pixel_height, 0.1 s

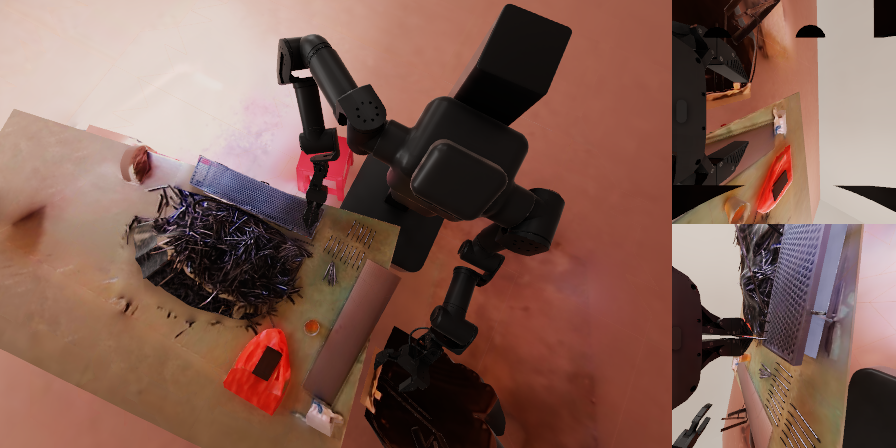R -108 1043 191, -27 63 -73, 96 13 -24, 3. L 180 1032 -390, -54 54 -65, -78 -3 62, 108. Camera 1186, 0 98 18, 100 0 0

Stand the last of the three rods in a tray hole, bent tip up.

R309225132500500500498
